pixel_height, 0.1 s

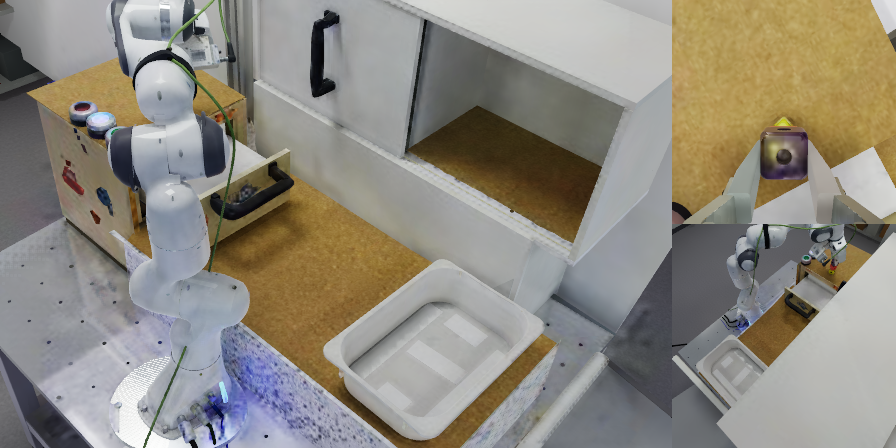R -362 971 1656, -8 97 24, 95 0 30, 35. Camera 1294, 3 65 76, 100 -5 0

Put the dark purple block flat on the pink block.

R174080324500500501489
